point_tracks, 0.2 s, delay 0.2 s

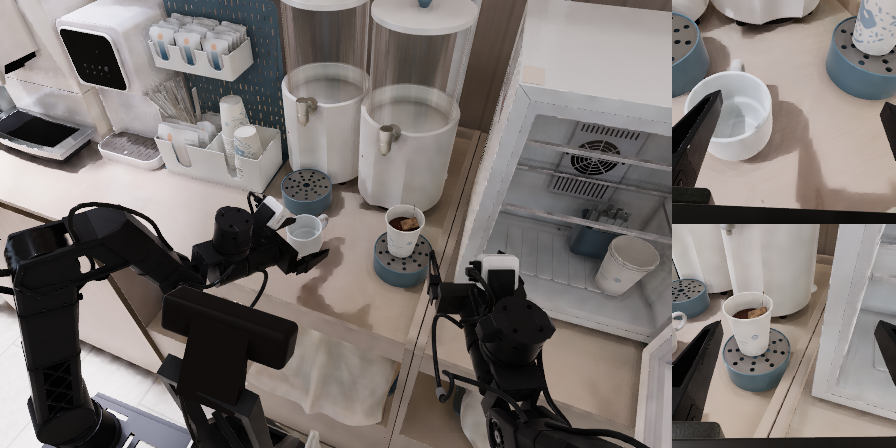R 192 52 631, 1 -70 72, 100 0 -1, 96. L -55 23 804, 72 -26 65, 66 55 -52, 98. Camera 722, -1 -69 -73
0: (487.1, 330.7, 0.544)
1: (427.6, 259.1, 0.631)
2: (506.8, 259.2, 0.630)
10: (252.5, 256.3, 0.727)
11: (327.2, 254.9, 0.774)
12: (287.6, 219.4, 0.835)

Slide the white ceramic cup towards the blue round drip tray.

0: (460.9, 313.7, 0.592)
1: (407.5, 251.1, 0.679)
2: (478.2, 249.5, 0.680)
10: (231.1, 259.6, 0.733)
11: (305.8, 256.0, 0.785)
12: (265.7, 222.2, 0.843)
